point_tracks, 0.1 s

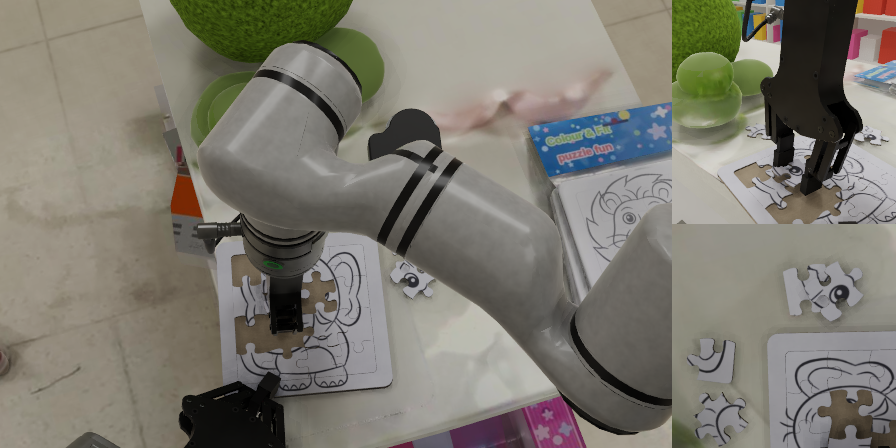R -45 58 864, -7 34 94, 10 94 -33, 33. L -53 128 843, 44 -54 72, 87 45 -19, 0. Camera 839, 0 -39 -92
0: (284.2, 248.5, 0.751)
1: (278.0, 264.2, 0.873)
2: (283.3, 327.3, 0.855)
10: (186.7, 497.2, 0.757)
11: (279.8, 392.7, 0.841)
12: (258.0, 380.5, 0.845)

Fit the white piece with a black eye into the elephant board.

0: (286.6, 248.6, 0.753)
1: (280.7, 270.8, 0.873)
2: (284.8, 321.1, 0.859)
10: (186.8, 496.9, 0.757)
11: (279.8, 392.6, 0.841)
12: (258.0, 380.3, 0.845)
